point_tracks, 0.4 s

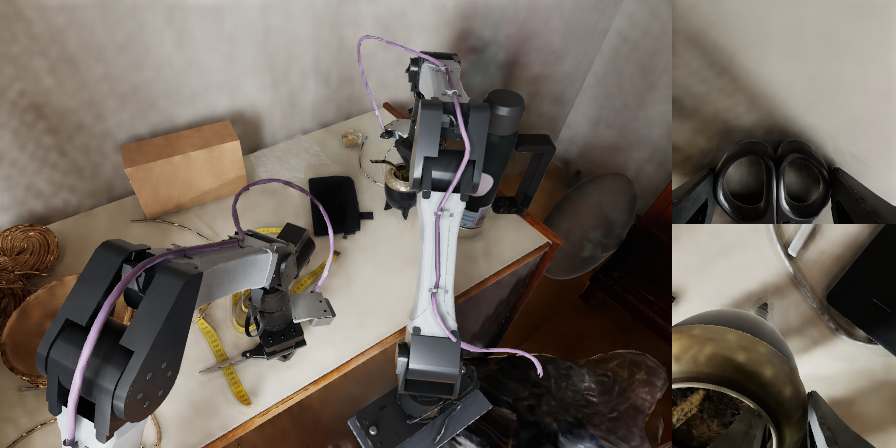R 176 -122 943, -1 64 77, 72 -53 45, 19. L -100 208 756, -1 68 73, 40 68 -62, 58. Camera 712, 1 -67 -74
0: (424.6, 125.1, 0.850)
1: (409.8, 173.5, 0.934)
2: (420.9, 165.1, 0.951)
10: (273.1, 304.6, 0.668)
11: (286.8, 360.1, 0.732)
12: (273.1, 322.8, 0.780)

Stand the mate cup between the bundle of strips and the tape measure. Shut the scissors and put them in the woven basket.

0: (419.1, 106.1, 0.788)
1: (405.3, 157.4, 0.877)
2: (413.5, 151.5, 0.888)
10: (250.5, 273.9, 0.609)
11: (268.5, 332.8, 0.679)
12: (255.0, 300.3, 0.719)
